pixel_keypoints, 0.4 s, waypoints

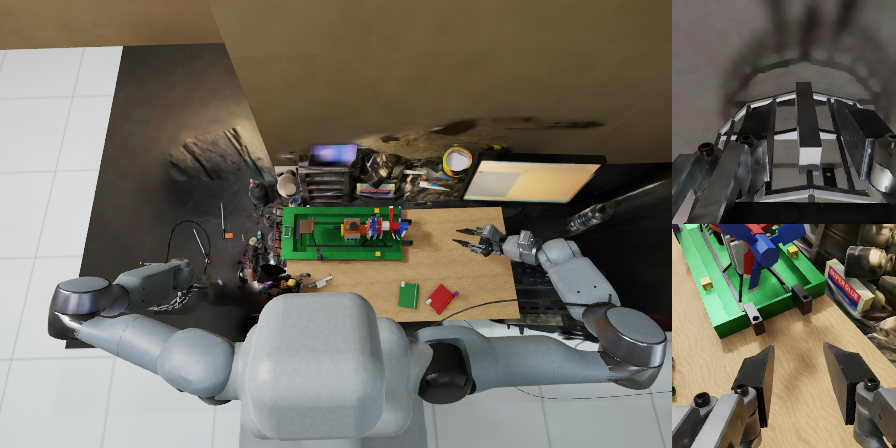R 398 39 1179, -71 -17 68, 44 -86 25, 34. L -563 247 1390, -25 30 92, -1 95 -31, 38. Camera 1460, -1 -29 -96

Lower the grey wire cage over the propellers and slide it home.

R657529500619526501623509499 L351588500356598505356591496
